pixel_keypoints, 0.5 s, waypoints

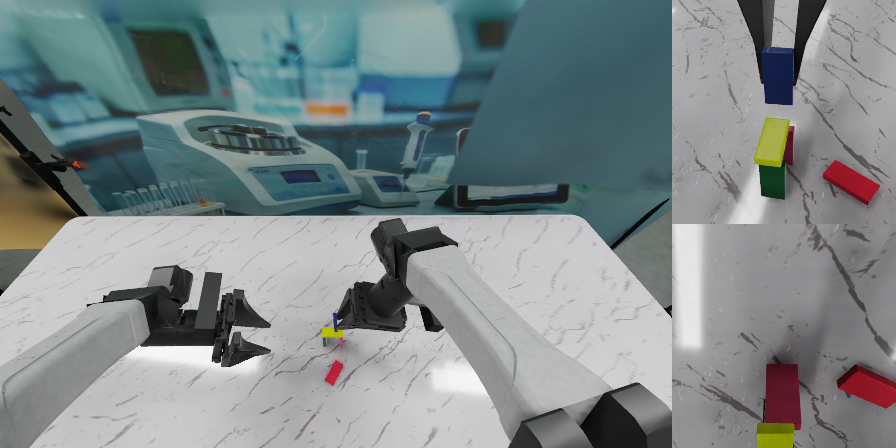R 6 186 529, -37 66 66, 4 72 -69, 16. L -138 220 532, 91 16 38, 16 72 -67, 46. Camera 619, -1 -69 -72

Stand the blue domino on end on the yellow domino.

R529596501499634490500649510 L361669500429695503429648496
